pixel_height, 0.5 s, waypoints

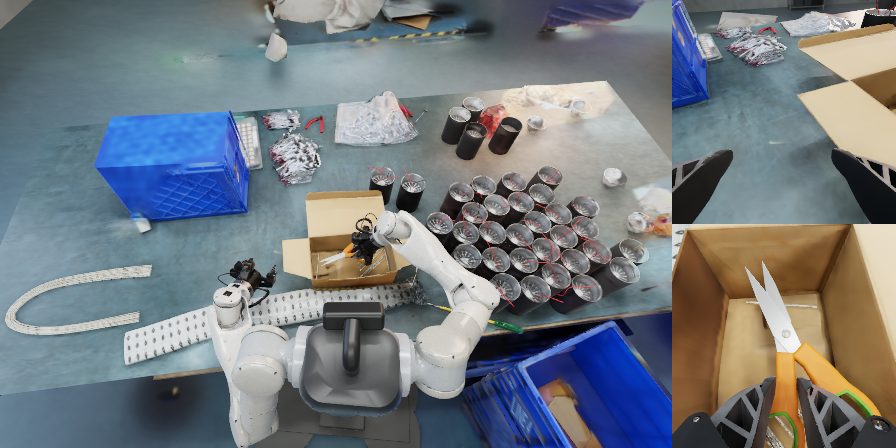R 69 1165 558, -51 86 1, -1 -2 100, 19. L -258 1120 498, 23 56 79, 96 2 -29, 82. Camera 1288, 0 86 51, 100 0 0

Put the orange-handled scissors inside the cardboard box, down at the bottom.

R354265035498501499481
